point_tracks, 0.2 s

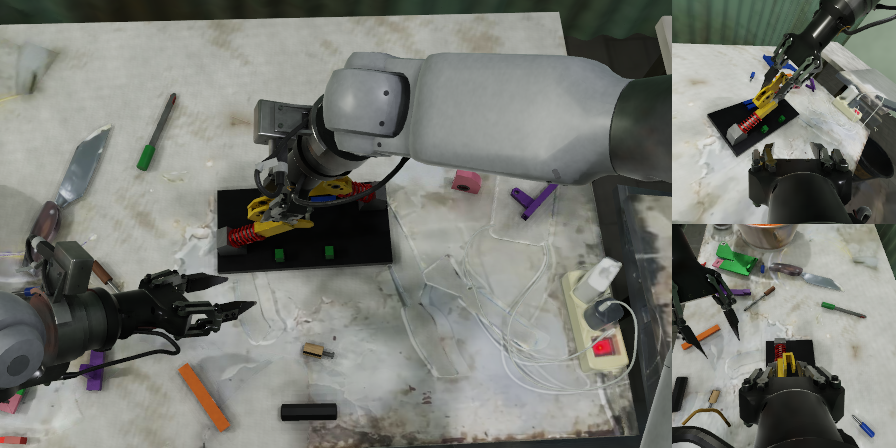R -93 -23 930, -43 32 84, -5 -94 33, 33. L -129 86 891, 71 -9 70, 66 43 -61, 61. Camera 996, 0 -35 -94
0: (300.6, 172.2, 0.829)
1: (265.6, 225.7, 0.921)
2: (265.0, 188.5, 0.939)
10: (149.6, 309.0, 0.807)
11: (253.2, 308.4, 0.867)
12: (216.4, 277.3, 0.916)

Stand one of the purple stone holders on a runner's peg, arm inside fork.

0: (300.7, 172.1, 0.829)
1: (265.6, 225.7, 0.921)
2: (265.0, 188.2, 0.939)
10: (147.6, 310.0, 0.806)
11: (245.7, 304.7, 0.874)
12: (217.6, 282.3, 0.910)
